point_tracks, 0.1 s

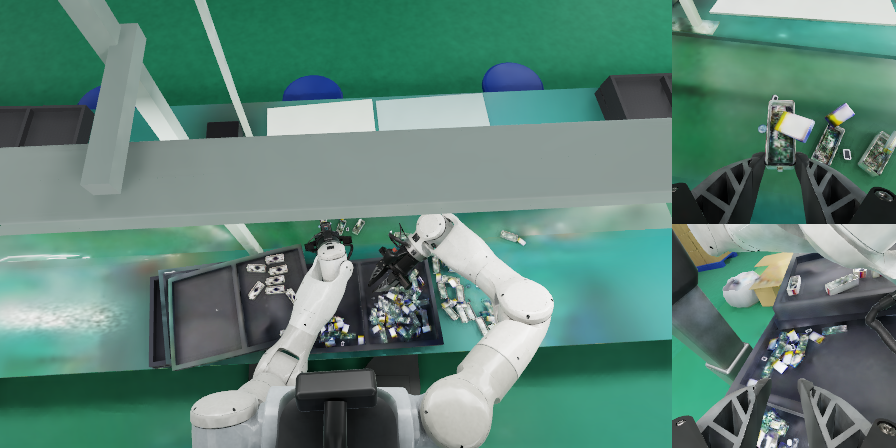R 113 185 1140, -66 69 30, -42 -67 61, 24. L -35 35 1309, -9 -32 94, 98 -17 4, 22. Camera 1315, 0 -37 -93
0: (404.4, 260.4, 1.104)
1: (378.6, 293.4, 1.127)
2: (371.4, 281.9, 1.153)
10: (328.4, 248.0, 1.196)
11: (331.9, 233.3, 1.310)
12: (319.5, 235.4, 1.308)

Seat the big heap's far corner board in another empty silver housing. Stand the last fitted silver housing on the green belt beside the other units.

0: (404.7, 260.6, 1.104)
1: (379.0, 293.7, 1.127)
2: (371.6, 281.9, 1.154)
10: (329.4, 246.6, 1.238)
11: (329.8, 233.0, 1.352)
12: (322.7, 234.2, 1.351)
